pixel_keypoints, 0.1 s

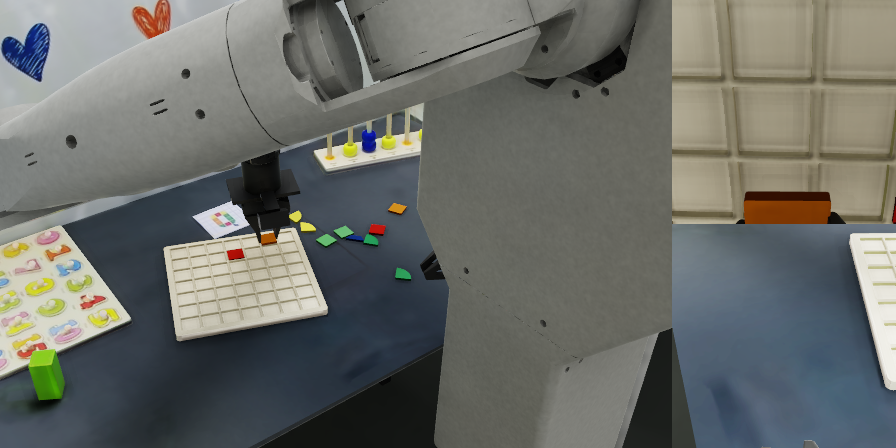R 127 60 1054, -91 42 -1, -26 -55 79, 10. L -109 14 1245, 2 81 58, -97 17 -20, 24. Camera 779, 0 -81 -58

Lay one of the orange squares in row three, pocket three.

R675511500599578498591555502 L400420483393521485418515484
